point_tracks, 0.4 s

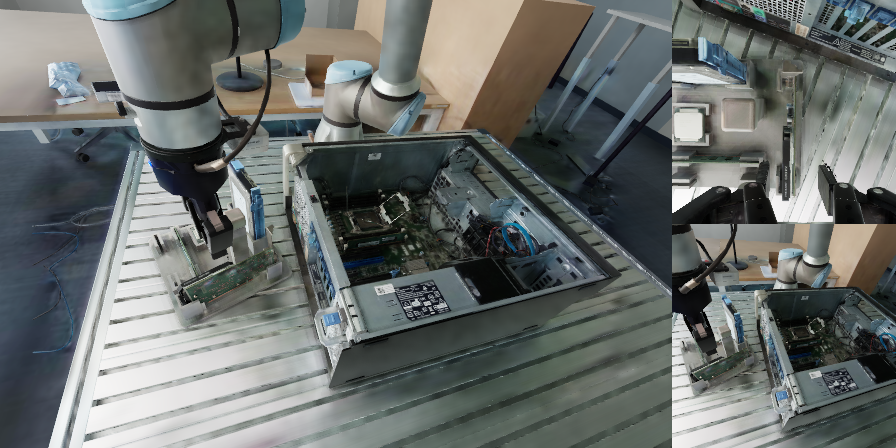R -178 24 422, -12 68 72, 59 63 -50, 42. Camera 504, 13 -68 -72
0: (193.0, 173.5, 0.336)
1: (204.0, 227.0, 0.438)
2: (220.7, 255.8, 0.407)

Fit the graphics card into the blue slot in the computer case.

0: (194.8, 182.6, 0.346)
1: (205.3, 232.8, 0.448)
2: (221.6, 261.2, 0.417)
